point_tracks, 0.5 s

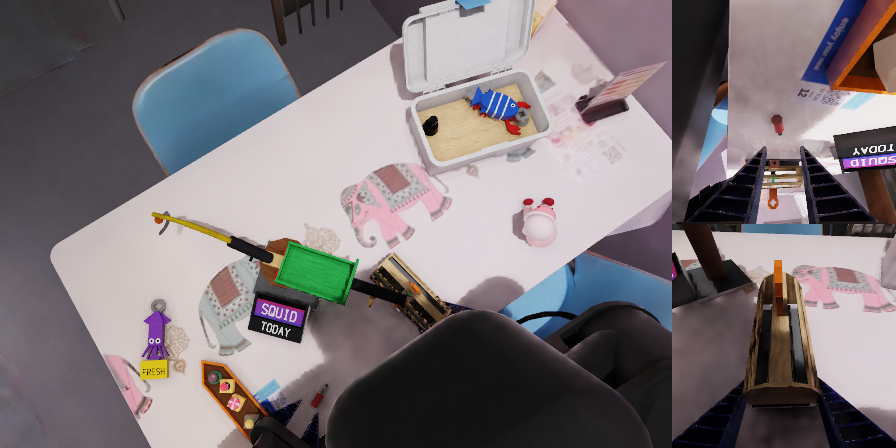R 184 175 968, -59 -49 64, 73 -67 16, 64. L -53 335 913, 32 -28 91, -81 -57 11, 35. Camera 1014, 0 -24 -97
0: (482.2, 358.4, 0.892)
1: (417.6, 332.1, 0.961)
2: (448.5, 301.3, 0.975)
10: (278.0, 458.1, 0.804)
11: (293.8, 402.0, 0.916)
12: (318.8, 420.9, 0.910)

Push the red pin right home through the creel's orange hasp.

0: (482.4, 358.1, 0.892)
1: (420.3, 329.4, 0.963)
2: (446.1, 303.6, 0.974)
10: (282.6, 461.2, 0.806)
11: (297.0, 405.5, 0.918)
12: (322.8, 423.4, 0.911)
